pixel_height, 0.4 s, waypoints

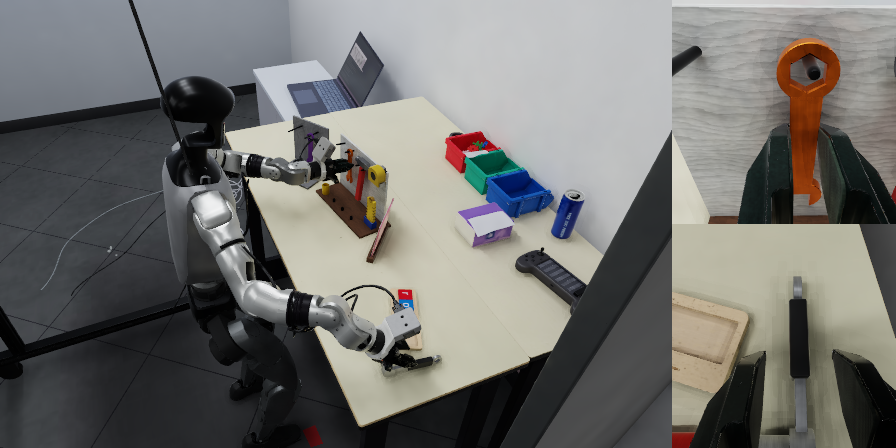R 150 865 622, 71 67 20, 27 0 -96, 35. L 37 792 1217, 86 14 49, 50 -2 -87, 13. Camera 913, 0 64 77, 100 0 0

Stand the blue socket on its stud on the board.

R409355048500500500501 L349164121501500500516
